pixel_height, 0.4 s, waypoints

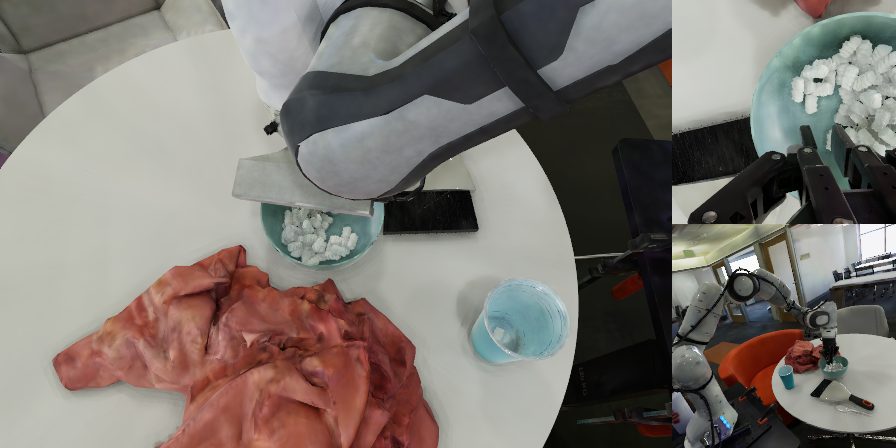R 8 515 289, 17 99 -5, -96 17 23, 19. Camera 606, 0 89 45, 100 0 0

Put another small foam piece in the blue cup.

R347227020502496508501
